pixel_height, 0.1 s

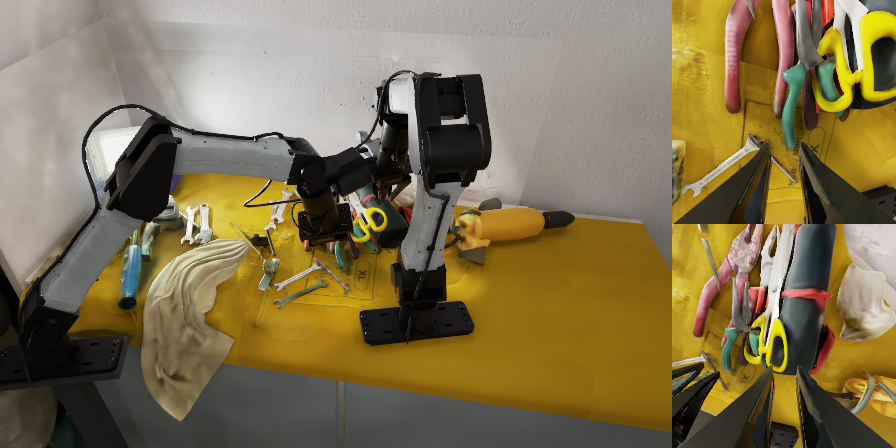R 99 589 834, -8 99 13, 91 2 42, 26. L -9 645 742, 17 95 27, 98 -19 5, 31. Camera 696, 0 62 78, 100 0 0

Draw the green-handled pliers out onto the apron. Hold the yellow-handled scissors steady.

R383204087500500500501 L337249036496497499493
